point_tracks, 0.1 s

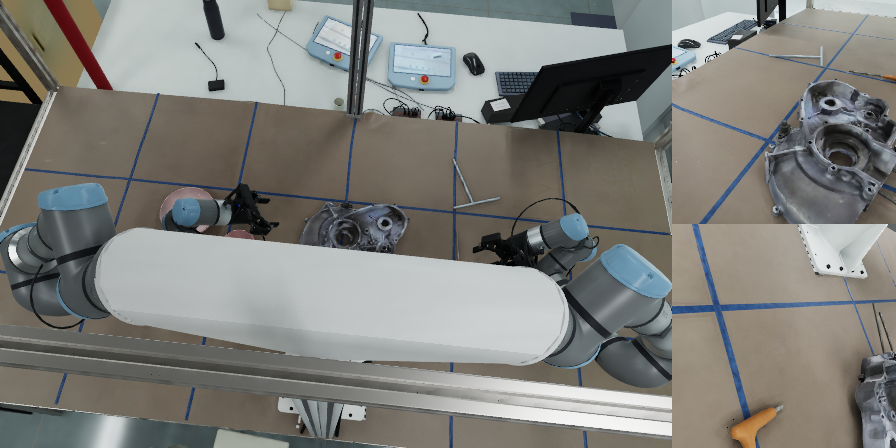R 460 112 1617, -72 34 61, -66 -62 -43, 88. L -198 -36 1611, 73 0 69, 36 85 -38, 88. Camera 1645, 2 -42 -91
0: (515.6, 247.5, 1.544)
1: (489.4, 269.2, 1.640)
2: (471.2, 249.2, 1.594)
10: (241.3, 212.4, 1.529)
11: (279.1, 227.2, 1.590)
12: (268.3, 198.8, 1.632)

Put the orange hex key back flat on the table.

0: (515.8, 247.3, 1.543)
1: (489.5, 269.1, 1.639)
2: (471.4, 249.1, 1.593)
10: (241.3, 212.4, 1.529)
11: (279.1, 227.2, 1.591)
12: (268.3, 198.7, 1.632)
